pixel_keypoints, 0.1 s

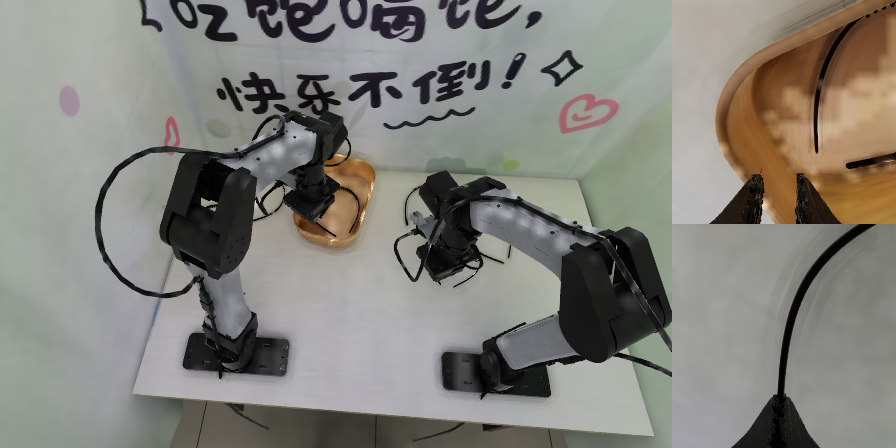R 206 106 839, -6 60 80, 91 -30 29, 2. L -46 -16 871, 1 54 84, 68 -62 39, 19. Camera 824, 1 -51 -86

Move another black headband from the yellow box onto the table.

R615528510593573513599570512 L491433508498472512486494507
